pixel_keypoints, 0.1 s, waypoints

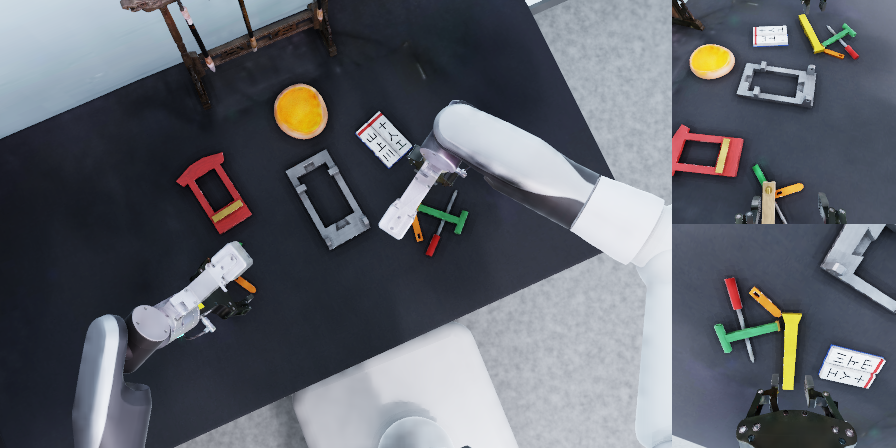R 161 -89 1208, -1 12 99, -83 -56 6, 31. L -176 99 1168, 38 -23 90, 66 75 -9, 69. Camera 1274, 0 -12 -99

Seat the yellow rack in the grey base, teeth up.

R603401499603433500581412499 L355625500413618501379558500
